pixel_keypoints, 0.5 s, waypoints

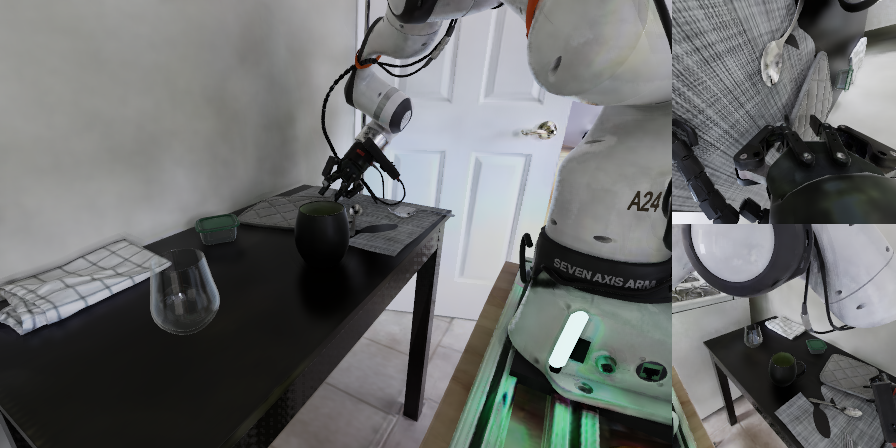R -22 -75 997, -62 78 -6, -62 -54 -57, 38. Camera 334, 0 -93 -37

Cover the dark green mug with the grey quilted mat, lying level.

R519411496495464489490459510
